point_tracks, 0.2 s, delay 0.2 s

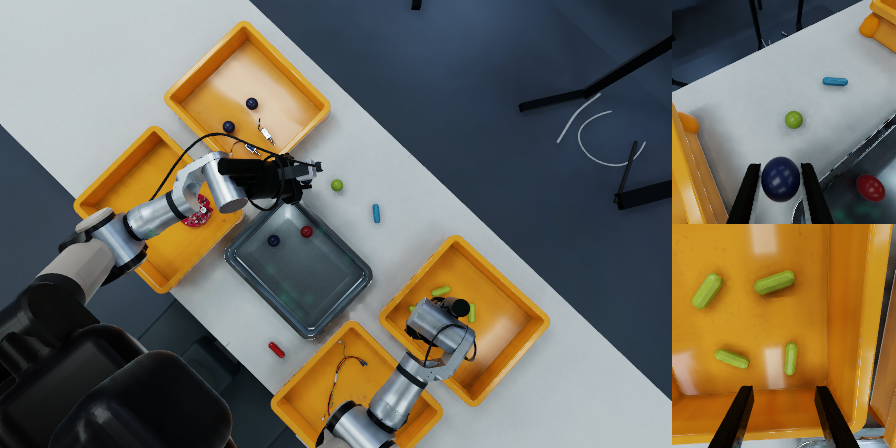R 222 231 1090, 6 11 99, -75 67 -3, 55. L -78 -116 1096, 66 -10 74, 18 98 -3, 33. Camera 1190, 0 -5 -100
0: (432.1, 321.3, 0.971)
1: (435.4, 306.0, 1.091)
2: (413.4, 326.0, 1.089)
10: (267.9, 179.5, 1.008)
11: (306.8, 188.4, 1.096)
12: (303.1, 167.9, 1.097)

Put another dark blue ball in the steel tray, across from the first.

0: (432.1, 321.3, 0.971)
1: (435.4, 305.9, 1.091)
2: (413.3, 326.0, 1.089)
10: (290.4, 245.7, 1.022)
11: (322.1, 262.6, 1.108)
12: (326.9, 246.7, 1.110)
